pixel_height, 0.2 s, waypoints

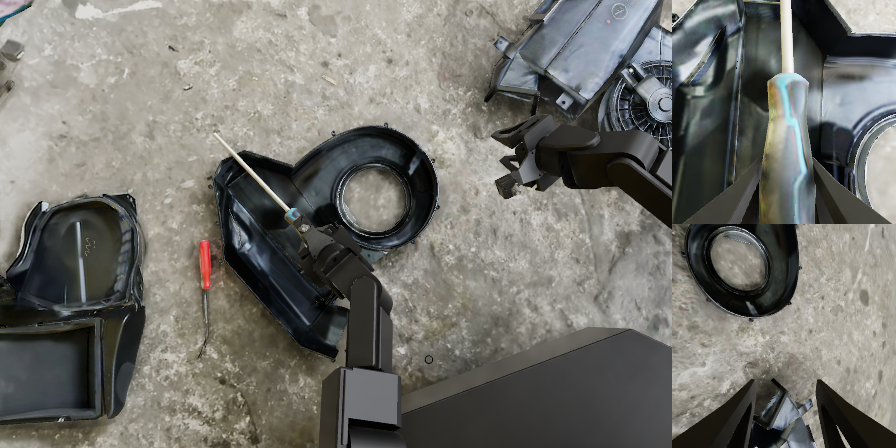R 268 1192 264, -55 78 28, -39 -55 74, 45. L -42 1393 135, -39 81 44, 74 -1 67, 34. Camera 1465, 0 99 12, 100 0 0

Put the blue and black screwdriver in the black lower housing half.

R503147273500500500501 L313240053499499500466
